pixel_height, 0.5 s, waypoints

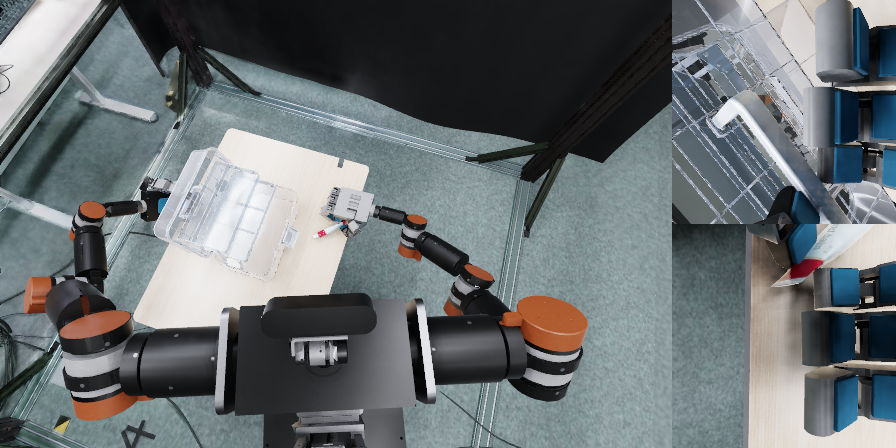R 4 1214 459, -2 100 4, 64 4 -77, 0, tips -99 -72 131, -85 -90 120, -50 -87 90, -26 -102 85. L -483 1094 500, 88 -28 -38, 31 95 0, 0, tips -101 74 130, -86 94 121, -47 85 85, -23 101 74. Camera 1222, 0 94 35, 100 1 0

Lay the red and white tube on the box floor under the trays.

R339222026500499500500t500500500i500500500 L194200127500500501500t500499501i501499499m500501501r500500501
